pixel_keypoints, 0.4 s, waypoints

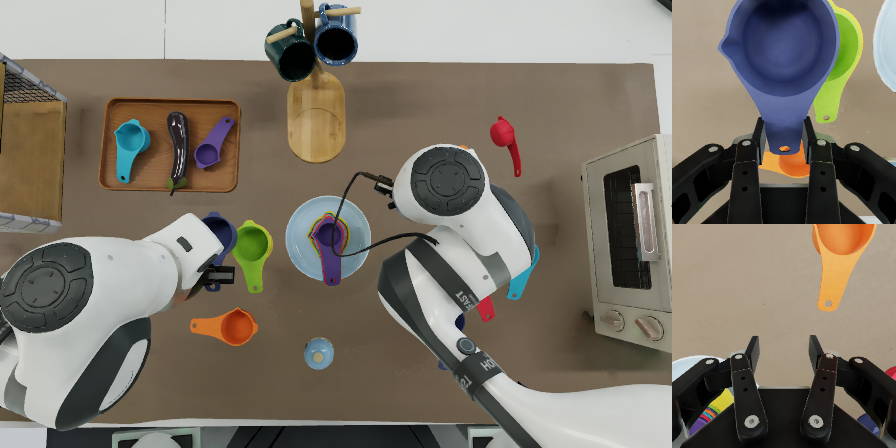R 143 -49 668, 10 -3 99, 92 38 -8, 54. L -224 87 609, 1 11 99, 100 3 -1, 34. Camera 753, 0 -11 -99

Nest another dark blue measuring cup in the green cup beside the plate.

R617446510584443507615465511 L376579515406576512395577511
